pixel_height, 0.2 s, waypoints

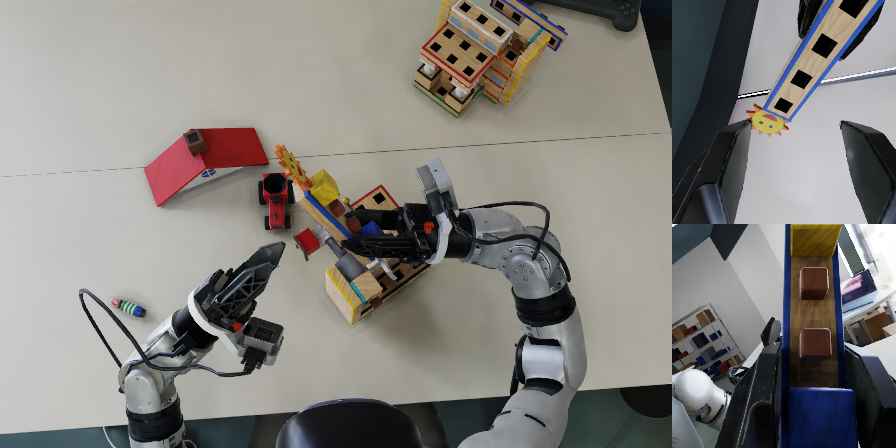R 14 653 206, -97 -25 -6, -18 49 86, 31. L -70 660 178, 70 -53 48, 15 76 63, 50. Camera 950, 0 95 31, 100 0 0

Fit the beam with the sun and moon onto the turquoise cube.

R349232296500500500486 L269252295515490517501
